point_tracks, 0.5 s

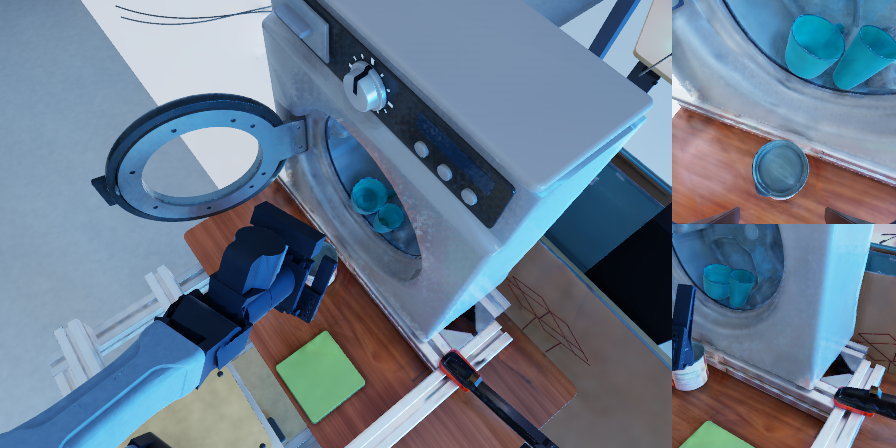R -56 81 745, 42 -29 86, 84 48 -25, 74. Camera 791, 0 -46 -89
0: (254.6, 312.6, 0.642)
1: (274.1, 262.0, 0.757)
2: (324.7, 293.1, 0.733)

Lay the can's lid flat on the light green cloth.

0: (263.9, 306.3, 0.670)
1: (281.3, 258.5, 0.784)
2: (330.3, 288.4, 0.761)
